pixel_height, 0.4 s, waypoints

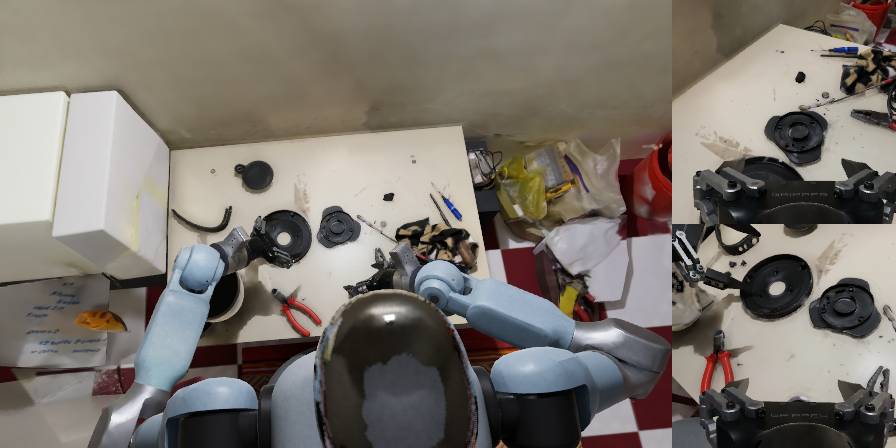R 35 1212 291, -52 81 25, 73 27 63, 95. L -128 1202 396, 59 67 45, 59 2 -81, 104. Camera 1329, -2 94 33, 100 2 0

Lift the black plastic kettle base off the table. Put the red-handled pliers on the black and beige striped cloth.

R320301076503489476490 L315228071498522502500
